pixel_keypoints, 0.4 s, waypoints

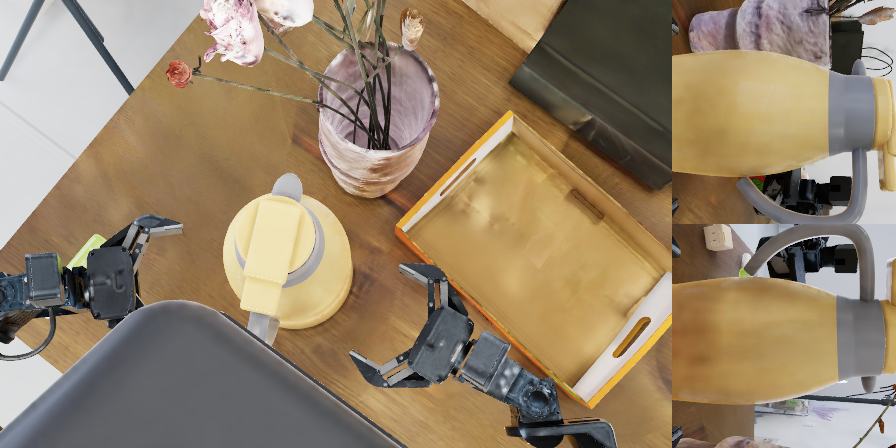R 34 93 761, -85 -46 26, 51 -85 17, 107. L -158 58 767, 97 -13 19, 17 97 -19, 107. Camera 902, 0 -19 -98

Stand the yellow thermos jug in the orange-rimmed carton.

R564635507447630505501492504 L327572500439628499424476497
